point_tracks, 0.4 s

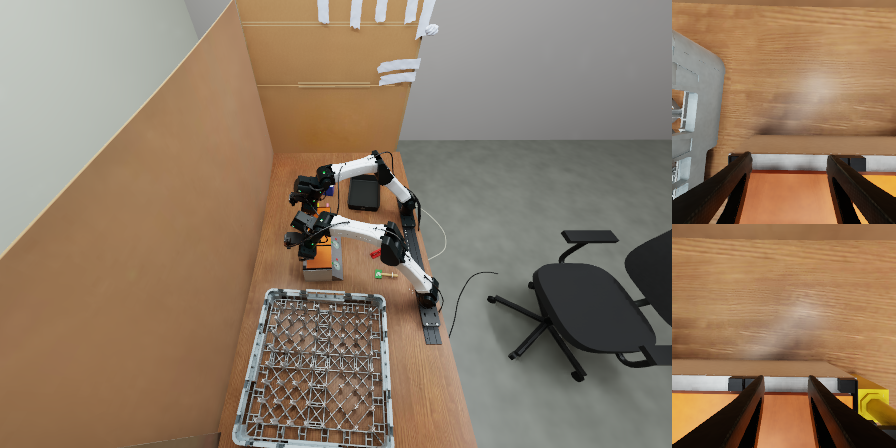R -151 -51 1174, -44 56 70, -5 -79 61, 35. L -144 122 1048, -43 55 72, -2 -80 60, 59. Camera 1060, 0 -61 -79
0: (313.6, 196.9, 1.090)
1: (303.8, 217.6, 1.157)
2: (304.1, 208.7, 1.190)
10: (312.2, 238.6, 0.962)
11: (302.5, 245.1, 1.071)
12: (301.4, 261.4, 1.024)

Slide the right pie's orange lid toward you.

0: (314.0, 199.0, 1.101)
1: (304.9, 219.4, 1.170)
2: (305.3, 210.6, 1.203)
10: (313.3, 239.4, 0.969)
11: (303.6, 246.0, 1.079)
12: (302.7, 262.3, 1.031)
